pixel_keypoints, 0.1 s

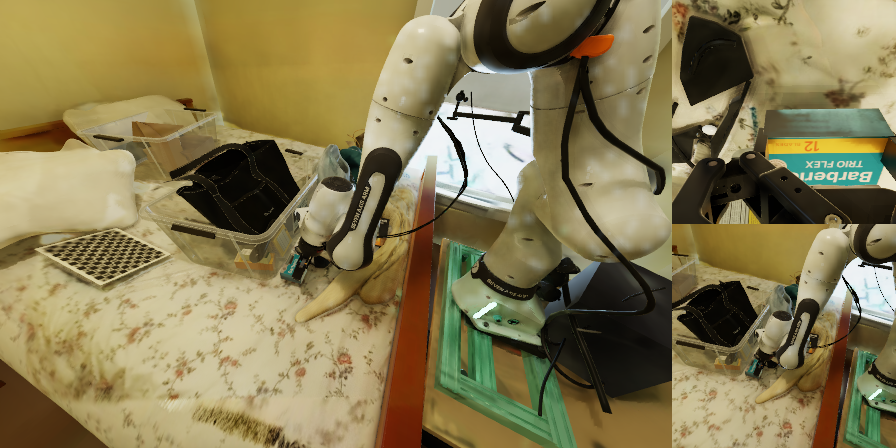R -112 145 686, -34 69 64, -25 59 -77, 79. Camera 596, 7 -78 -63

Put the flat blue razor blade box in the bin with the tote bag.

R479521464472548448466569490
